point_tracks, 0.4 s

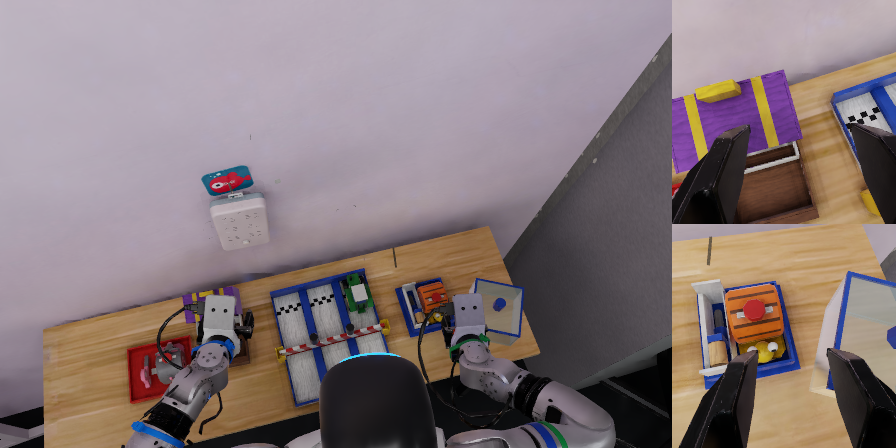R 235 177 1080, 1 -35 94, 100 -8 -4, 41. L -194 164 1041, 2 -42 91, 100 7 1, 59. Camera 1159, -1 -44 -90
0: (471.7, 351.5, 0.968)
1: (442.4, 317.5, 1.081)
2: (474.4, 315.1, 1.079)
10: (217.9, 352.9, 0.932)
11: (252.8, 313.9, 1.042)
12: (210.1, 311.0, 1.041)

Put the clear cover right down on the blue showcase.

0: (496.7, 352.6, 0.965)
1: (471.8, 313.2, 1.077)
2: (504.7, 317.2, 1.071)
10: (233.1, 355.6, 0.937)
11: (273.6, 325.7, 1.046)
12: (233.1, 313.3, 1.050)
